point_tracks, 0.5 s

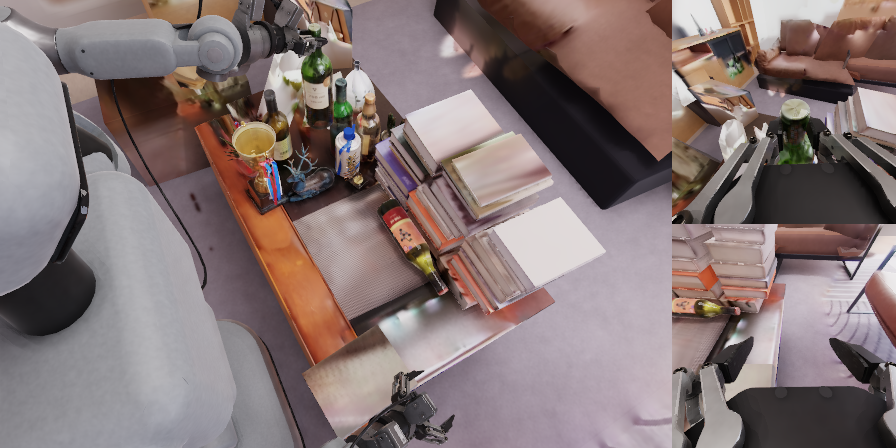R 214 353 860, 70 -12 71, 53 75 -40, 100. L -38 -426 948, 59 -34 73, 74 59 -32, 26. Camera 1099, 0 -48 -88
0: (405.0, 418.7, 0.775)
1: (420.5, 367.3, 0.884)
2: (456.9, 419.7, 0.836)
10: (283.7, 39.6, 0.860)
11: (326.8, 43.4, 0.940)
12: (312.1, 34.4, 0.955)

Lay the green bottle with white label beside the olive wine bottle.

10: (288.4, 48.9, 0.843)
11: (330.2, 51.1, 0.924)
12: (324.4, 46.4, 0.930)
